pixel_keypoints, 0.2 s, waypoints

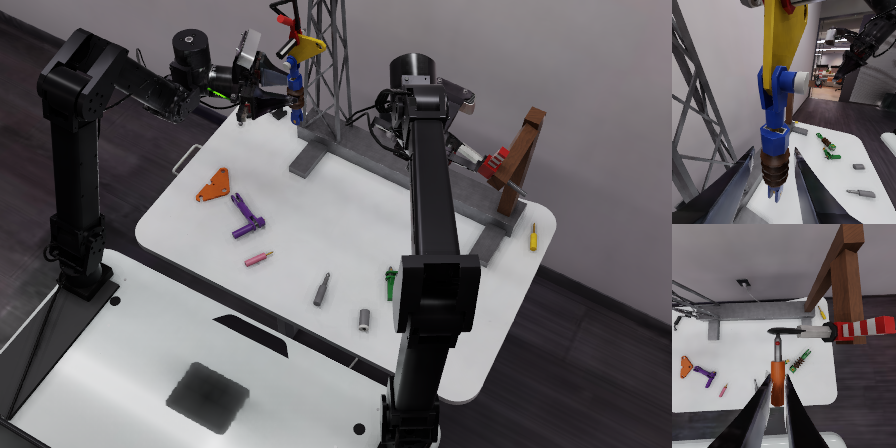R 148 -101 1193, 26 17 95, 84 45 -30, 14. L -77 -235 1357, 99 12 -7, -14 79 -60, 44. Camera 1233, 0 -57 -82

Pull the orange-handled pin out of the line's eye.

R581377496587405494599412498 L390290500454322499460282501
